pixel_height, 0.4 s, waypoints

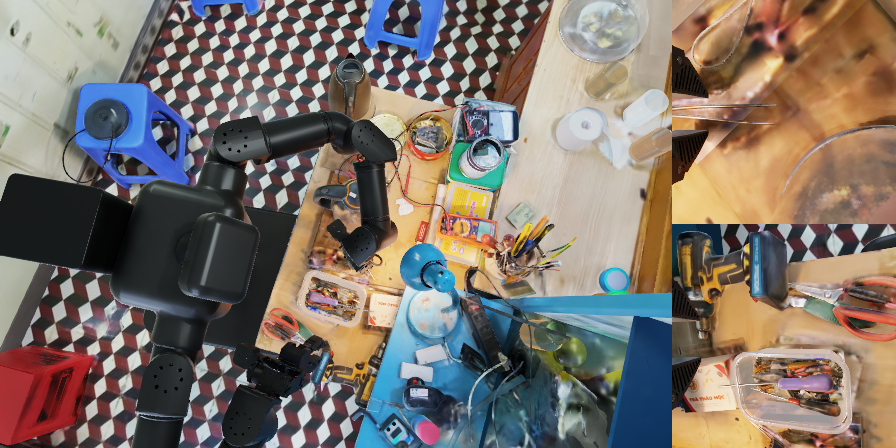R -60 1197 -106, 35 93 10, 28 -21 94, 30. L 69 1432 157, 11 99 -6, 81 -5 58, 26. Camera 1486, -1 98 19, 100 1 0

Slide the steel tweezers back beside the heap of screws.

R318351289500500500501 L362261039500501500501
